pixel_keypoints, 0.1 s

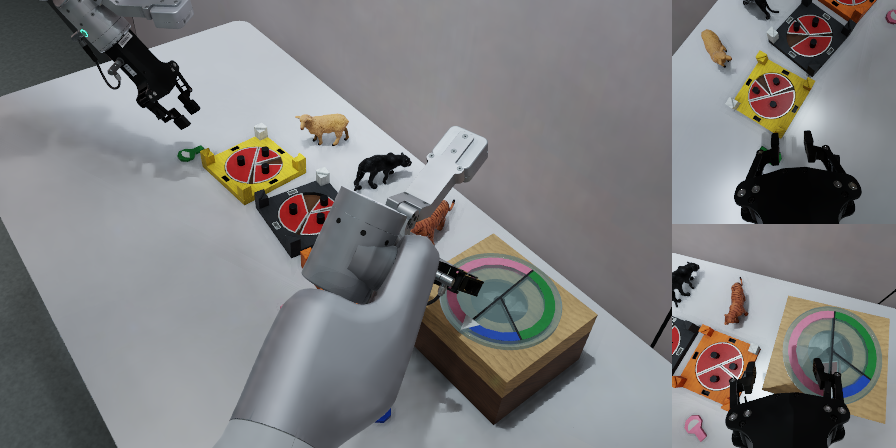R 118 50 787, 41 12 90, 81 41 -42, 69. L -224 -166 1017, 59 66 47, -27 71 -66, 29. Camera 717, 0 -71 -70

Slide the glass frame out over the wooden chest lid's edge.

R578558489582542491650602484 L290239500342349499357317501
